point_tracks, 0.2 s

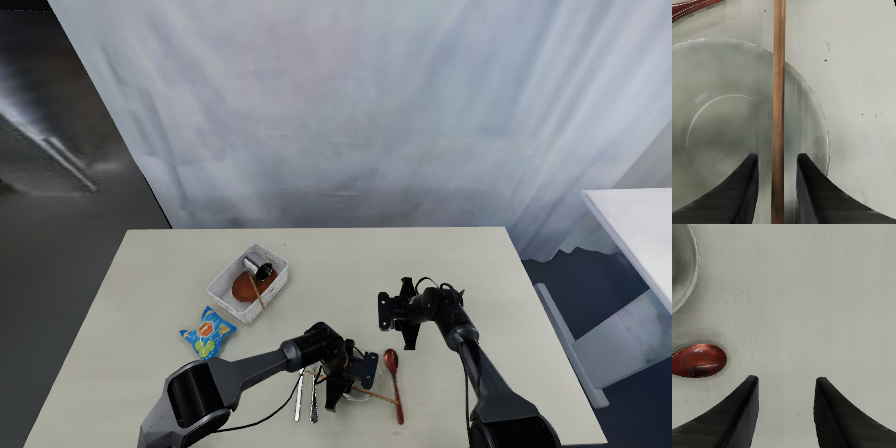R 149 233 851, -25 37 89, 3 -92 39, 30. L 31 398 836, 26 71 66, -30 71 -64, 19. Camera 955, 3 -66 -75
0: (417.4, 309.4, 0.744)
1: (395.7, 326.8, 0.841)
2: (395.0, 306.5, 0.861)
10: (336.0, 364.1, 0.757)
11: (346.2, 393.4, 0.823)
12: (350.7, 377.3, 0.848)

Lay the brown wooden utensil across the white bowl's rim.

0: (417.4, 309.3, 0.744)
1: (395.7, 326.7, 0.841)
2: (395.0, 306.4, 0.861)
10: (336.3, 363.2, 0.758)
11: (347.0, 392.7, 0.824)
12: (351.6, 376.1, 0.850)
